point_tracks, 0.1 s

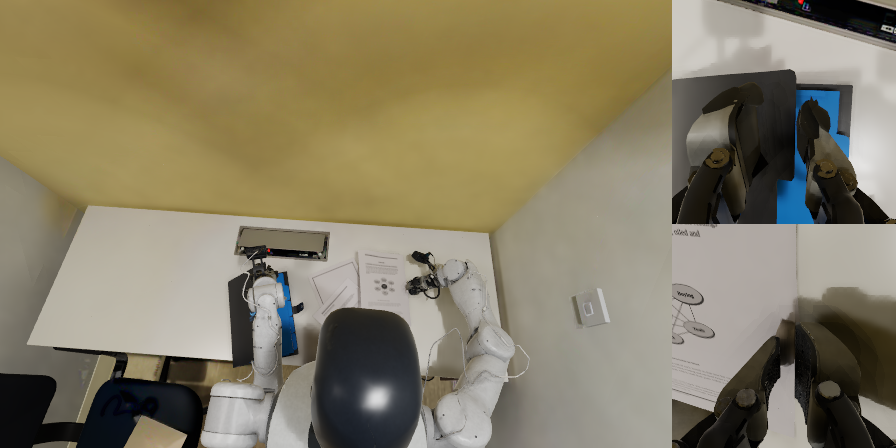R 294 260 1373, -61 35 71, 79 25 55, 8. L -266 169 1247, -23 -22 95, 97 -15 21, 20. Camera 1362, 0 -43 -90
0: (432.0, 281.0, 1.287)
1: (405.9, 287.4, 1.365)
2: (410.5, 288.4, 1.380)
10: (265.2, 282.2, 1.133)
11: (269.5, 268.7, 1.251)
12: (258.6, 270.6, 1.243)

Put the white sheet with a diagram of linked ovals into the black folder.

0: (432.4, 280.9, 1.284)
1: (406.7, 287.5, 1.363)
2: (410.4, 288.2, 1.375)
10: (265.3, 282.2, 1.133)
11: (269.2, 268.8, 1.251)
12: (259.1, 270.6, 1.243)
